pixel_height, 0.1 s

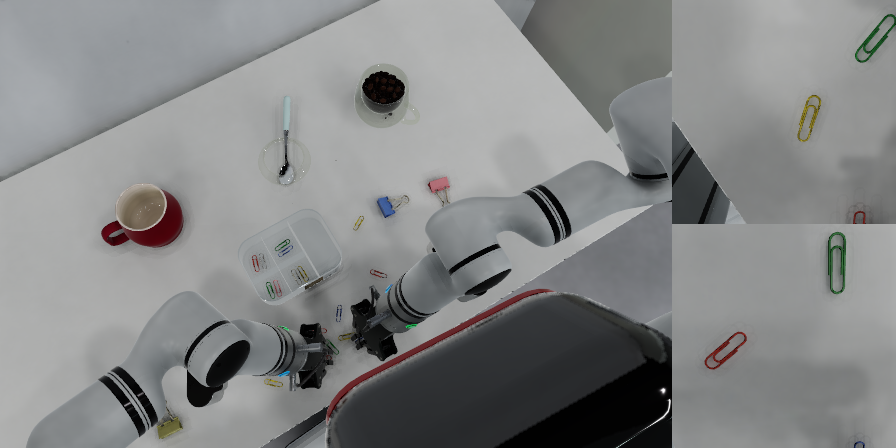R 38 792 79, -29 94 -17, 50 -1 -87, 7. L -16 791 53, 35 94 1, -2 -1 100, 8. Camera 806, 0 95 32, 100 0 0

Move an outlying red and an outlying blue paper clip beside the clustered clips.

R361341016500500500514 L326359017499499501513
